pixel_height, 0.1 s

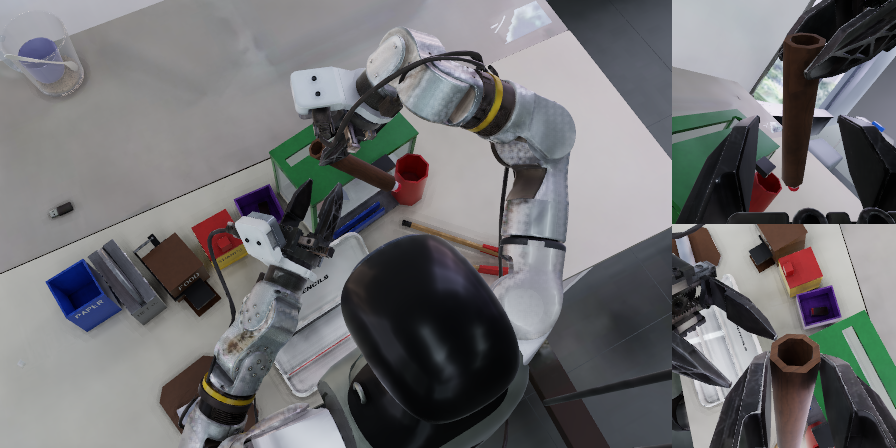R -12 690 384, -51 85 -15, -21 5 98, 24. L -17 720 345, 36 -15 92, 74 -56 -38, 44. Camera 968, 0 92 38, 100 0 0

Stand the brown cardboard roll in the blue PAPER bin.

R319146282502500497476 L322190248500500500501
